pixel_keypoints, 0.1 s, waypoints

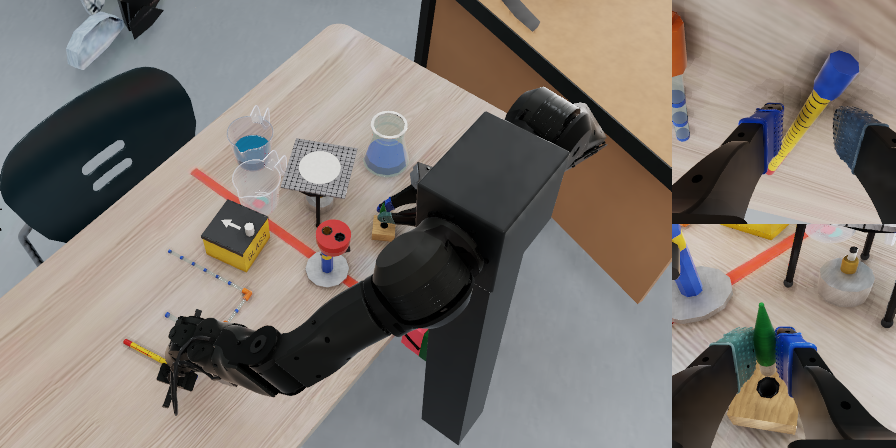R 90 -21 1395, -94 21 25, -4 -83 56, 12. L -276 246 1268, -36 36 86, -23 86 -46, 29. Camera 1206, 1 -56 -83

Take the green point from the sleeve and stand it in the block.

R610466502549493504548480499 L354690500336734499346690501
